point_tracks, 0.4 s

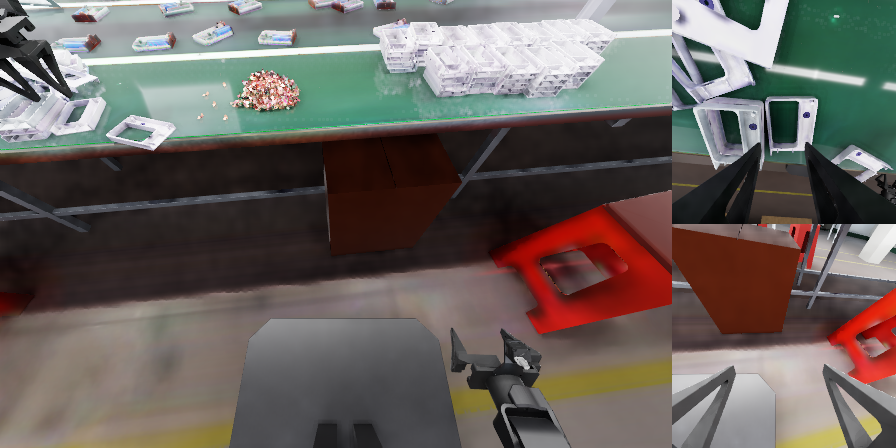R 309 240 462, 10 -49 87, 99 -5 -14, 99. L -517 -237 383, 0 51 86, 97 -22 13, 49. Base. Camera 265, 0 -50 -87
0: (513.2, 401.9, 0.358)
1: (449.3, 334.2, 0.470)
2: (509.0, 335.3, 0.454)
10: (-58.1, -3.6, 0.280)
11: (69.5, 89.3, 0.388)
12: (25.5, 94.4, 0.378)
base: (0.000, 0.000, 0.000)

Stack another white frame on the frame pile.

0: (513.2, 401.9, 0.358)
1: (449.3, 334.2, 0.470)
2: (509.0, 335.2, 0.454)
10: (-41.5, -2.8, 0.284)
11: (81.0, 88.1, 0.393)
12: (36.9, 93.6, 0.383)
